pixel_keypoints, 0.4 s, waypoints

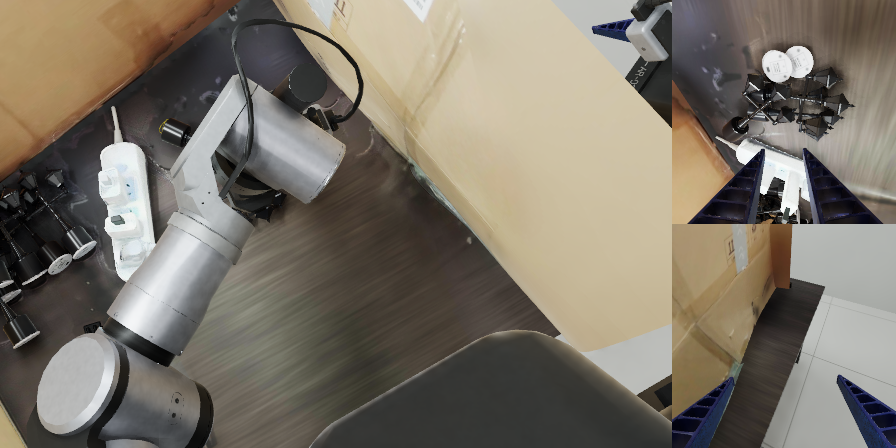R 267 -178 844, -66 -35 66, 59 -79 18, 103. L -136 -66 948, -23 3 97, 41 91 7, 39. Camera 1013, 0 -23 -97

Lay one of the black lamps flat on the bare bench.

L397384502381412500385351499
